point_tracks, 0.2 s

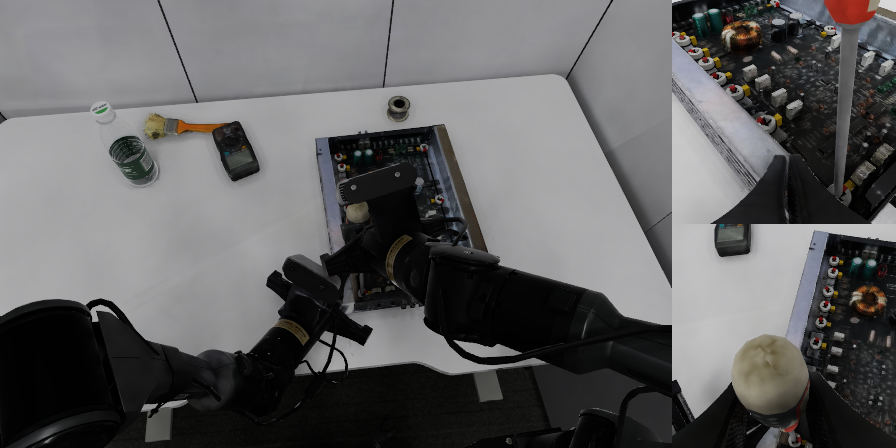R 31 6 560, -32 -22 92, 91 -33 24, 28. L 7 86 682, 47 -45 76, 85 46 -25, 0. Camera 700, 0 -49 -87
0: (405.2, 255.8, 0.450)
1: (343.0, 234.9, 0.554)
2: (377.6, 222.2, 0.566)
10: (298.4, 329.3, 0.591)
11: (345.9, 283.4, 0.680)
12: (334.7, 276.9, 0.685)

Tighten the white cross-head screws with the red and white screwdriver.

0: (397.9, 281.1, 0.455)
1: (363.5, 243.9, 0.567)
2: (378.9, 242.0, 0.569)
10: (293.7, 337.1, 0.602)
11: (339.1, 296.0, 0.697)
12: (328.3, 289.4, 0.702)
